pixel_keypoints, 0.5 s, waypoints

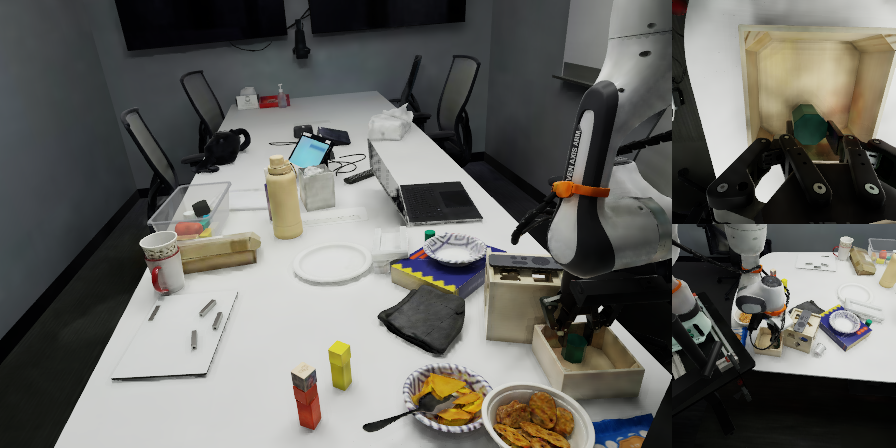R 441 213 836, 8 90 42, -100 7 5, 42. Camera 625, -8 -90 -42

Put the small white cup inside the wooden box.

R751556475760641476721644477
